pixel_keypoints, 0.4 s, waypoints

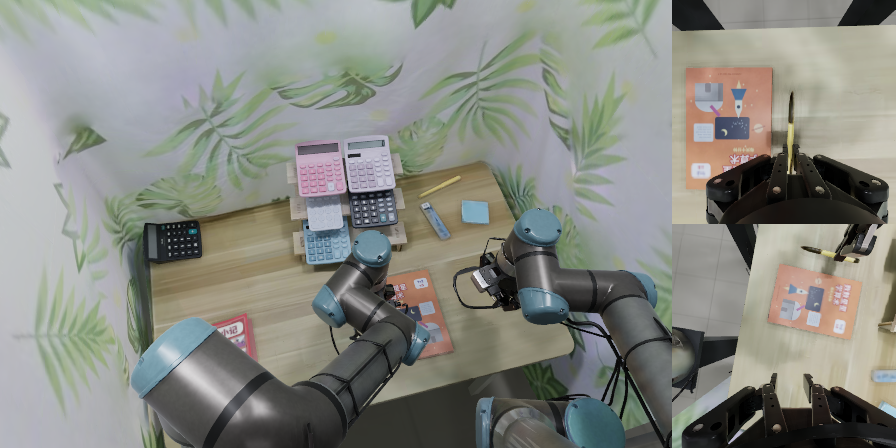R 359 164 1151, 0 51 86, -41 -79 47, 42. L 74 205 1229, 1 51 86, -98 19 -10, 10. Camera 1201, 0 -51 -86

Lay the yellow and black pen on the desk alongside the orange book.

R670573500661622501649592499 L534599501528630501536626501
